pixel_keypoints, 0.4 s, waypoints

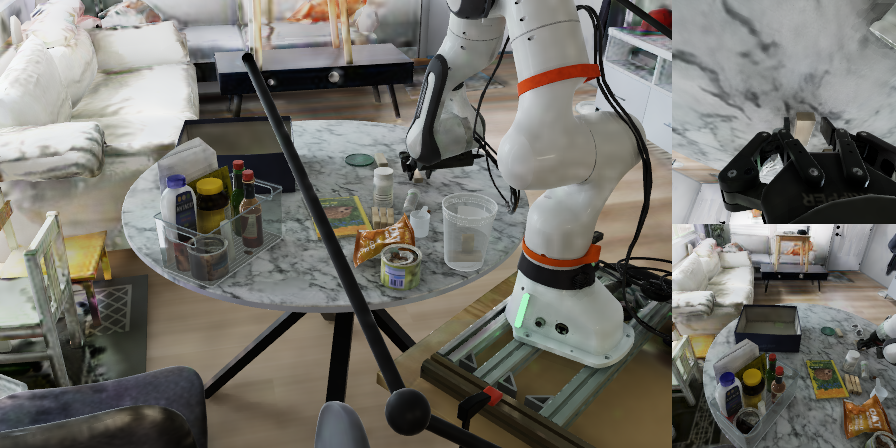R 224 -132 1725, -8 55 83, -98 11 -17, 46. Camera 751, -1 -87 -49

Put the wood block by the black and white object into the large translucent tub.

R591386505587427503576429506
